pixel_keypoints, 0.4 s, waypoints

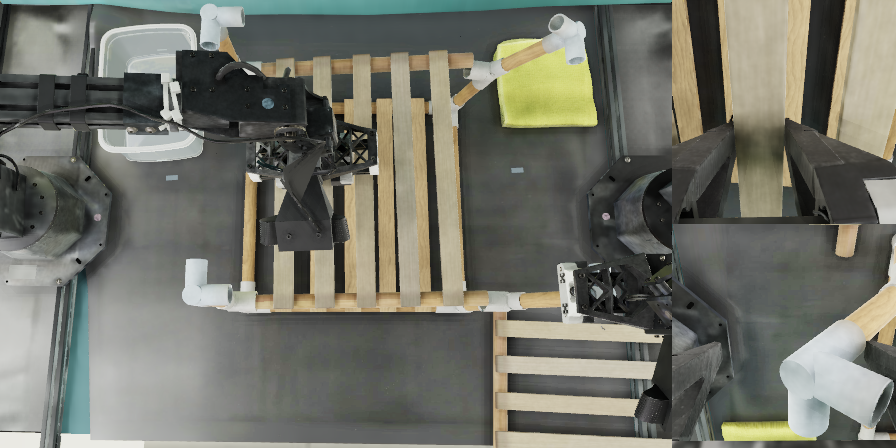R 302 80 588, 2 19 98, -100 1 2, 78. L -16 -63 679, 12 21 97, -99 4 11, 21. Camera 811, -2 -20 -98

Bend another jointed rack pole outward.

R831595500812606500721607500 L470380503473429501488428506
